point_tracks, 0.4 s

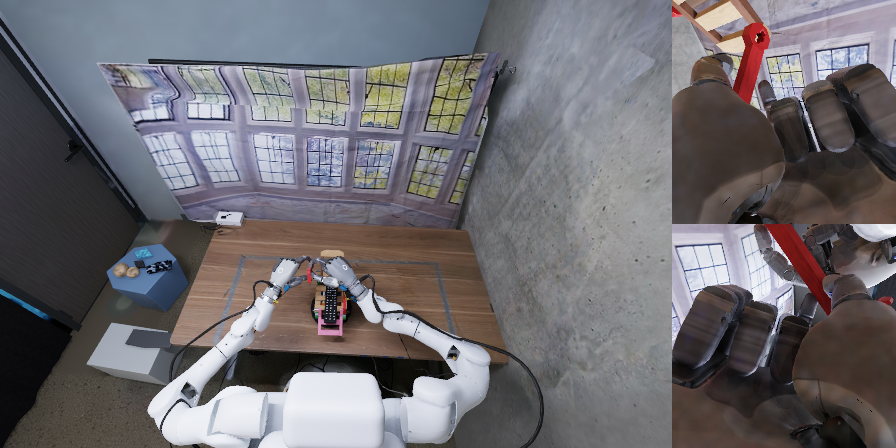R -96 173 1094, -87 5 49, 6 100 1, 12, tips -49 -157 229, -47 -176 229, -23 -147 130, -4 -151 127, 16 -156 123. L -107 176 1182, 50 -4 86, -7 -100 -1, 34, tips -69 145 223, -69 189 224, -30 149 127, -9 149 125, 11 154 120. Camera 1293, 1 -65 -76
0: (338.4, 270.5, 1.035)
1: (310.7, 265.2, 1.094)
2: (311.2, 273.7, 1.094)
3: (-0.049, -0.157, 0.229)
4: (-0.047, -0.176, 0.229)
5: (-0.023, -0.147, 0.130)
6: (-0.004, -0.151, 0.127)
7: (0.016, -0.156, 0.123)
10: (291.5, 272.2, 1.078)
11: (309.6, 260.2, 1.181)
12: (310.5, 273.2, 1.182)
13: (-0.069, 0.145, 0.223)
14: (-0.069, 0.189, 0.224)
15: (-0.030, 0.149, 0.127)
16: (-0.009, 0.149, 0.125)
17: (0.011, 0.154, 0.120)

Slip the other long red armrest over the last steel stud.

0: (338.4, 270.5, 1.035)
1: (310.7, 266.8, 1.094)
2: (311.0, 272.0, 1.094)
10: (293.3, 271.4, 1.088)
11: (311.0, 259.5, 1.191)
12: (311.9, 272.1, 1.192)
13: (-0.070, 0.145, 0.223)
